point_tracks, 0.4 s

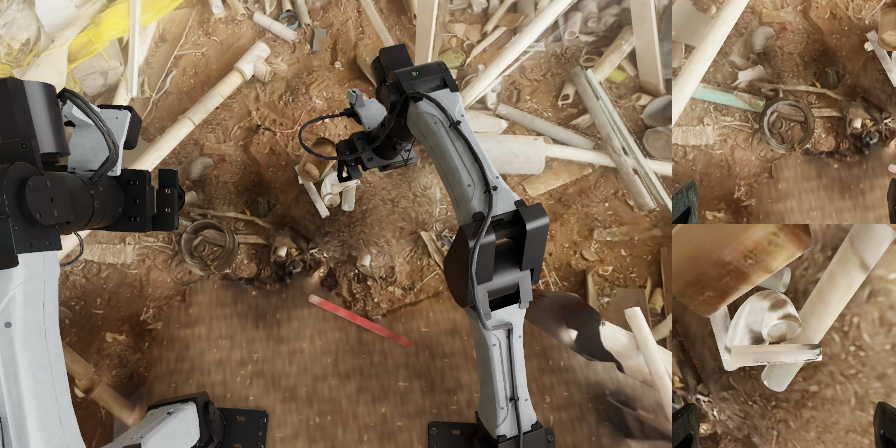R 47 -97 802, -36 36 86, 85 -26 47, 85. L -244 -35 551, 4 -11 99, 100 4 -4, 98. Camera 801, -1 -38 -93
0: (393.7, 134.4, 0.699)
1: (337.4, 176.4, 0.777)
2: (385.4, 164.4, 0.826)
10: (78.7, 201.5, 0.432)
11: (185.6, 197.1, 0.549)
12: (91.4, 193.9, 0.553)

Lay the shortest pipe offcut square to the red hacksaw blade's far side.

0: (391.5, 135.5, 0.700)
1: (335.1, 178.3, 0.776)
2: (381.9, 166.4, 0.827)
